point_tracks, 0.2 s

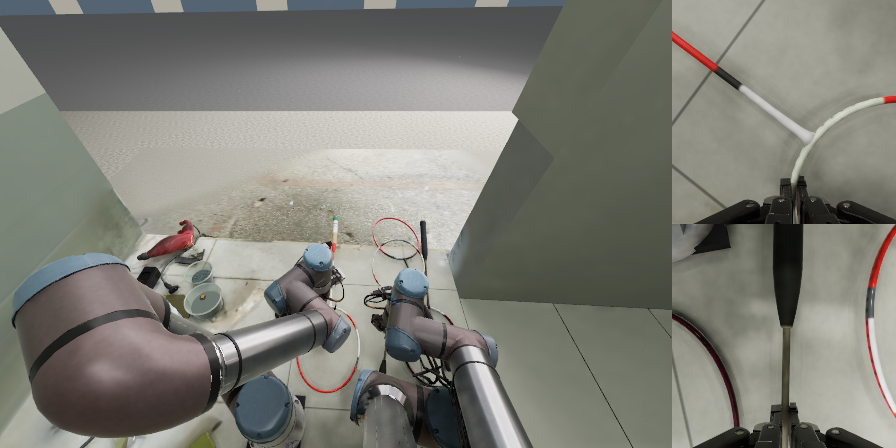R 165 347 863, -4 68 73, -96 -22 15, 7. L -63 291 927, -6 68 73, 56 63 -54, 6. Camera 913, 2 -70 -72
0: (396.0, 317.7, 0.775)
1: (392.6, 335.4, 0.860)
2: (384.0, 332.9, 0.865)
10: (317.8, 292.4, 0.839)
11: (319.4, 312.9, 0.920)
12: (315.4, 306.7, 0.934)

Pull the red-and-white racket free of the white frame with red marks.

0: (394.2, 320.7, 0.787)
1: (390.3, 337.7, 0.873)
2: (384.1, 335.9, 0.876)
10: (318.0, 295.4, 0.851)
11: (318.8, 314.7, 0.934)
12: (315.8, 310.0, 0.945)
